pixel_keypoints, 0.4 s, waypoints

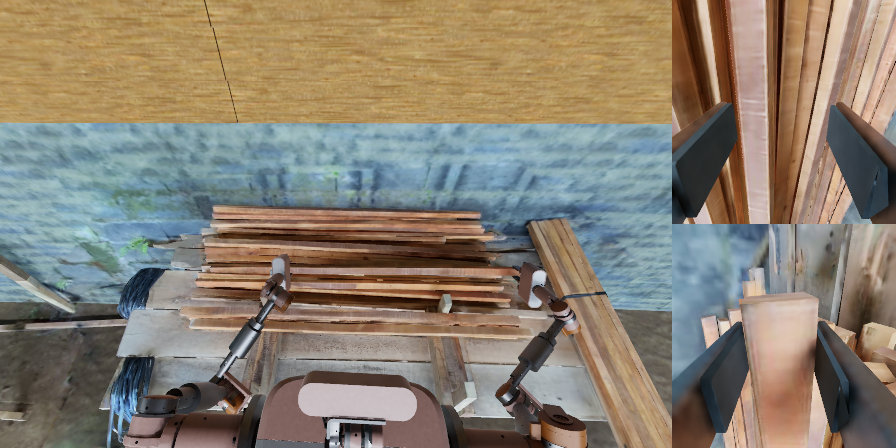R 735 196 1307, 5 -26 96, 2 97 26, 32. L -193 180 1315, 9 -9 99, -4 -100 -9, 49. Camera 1327, -1 -63 -77

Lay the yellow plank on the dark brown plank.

R701576450686554457686560451 L458594505464561496466588507
